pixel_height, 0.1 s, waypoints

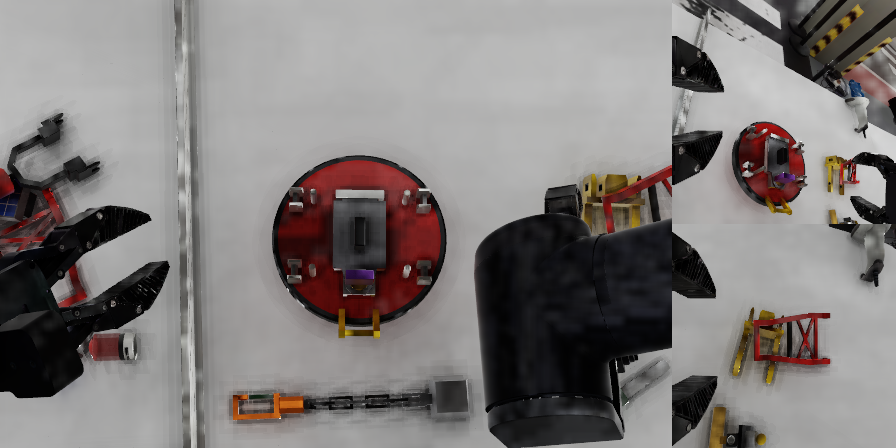R 219 960 228, 25 84 48, 21 44 -87, 71. L -160 860 205, 60 57 56, 32 47 -82, 36. Camera 1071, 0 97 25, 100 0 0

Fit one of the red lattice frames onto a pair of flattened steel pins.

R583250105500500500501 L140247211501501500501
